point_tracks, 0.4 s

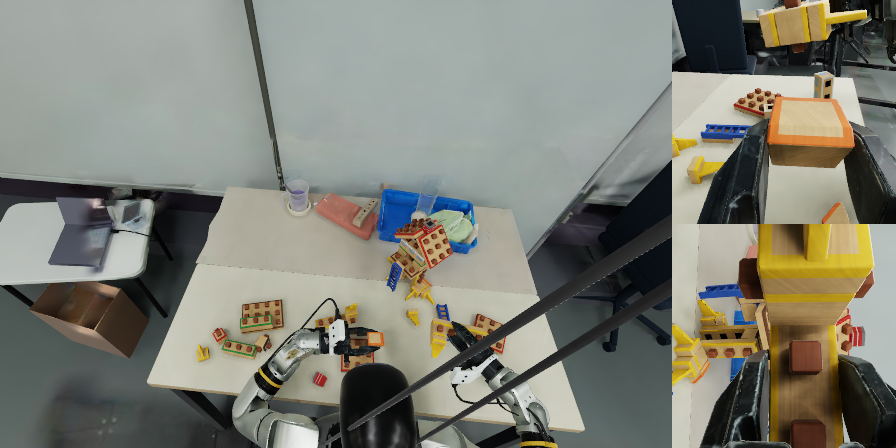R 288 260 826, -51 -56 65, 5 -78 -62, 31. L 94 285 825, 100 -5 6, 7 77 -63, 31. Camera 1016, 3 -66 -75
0: (492.9, 371.2, 0.748)
1: (450.3, 335.9, 0.842)
2: (455.9, 323.8, 0.810)
10: (325.3, 343.3, 0.818)
11: (375.7, 350.7, 0.809)
12: (372.7, 329.9, 0.842)

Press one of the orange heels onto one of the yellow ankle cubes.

0: (471.2, 370.3, 0.763)
1: (431.7, 335.5, 0.852)
2: (431.3, 331.7, 0.839)
10: (338.2, 339.5, 0.833)
11: (387.0, 344.0, 0.826)
12: (386.3, 336.0, 0.839)
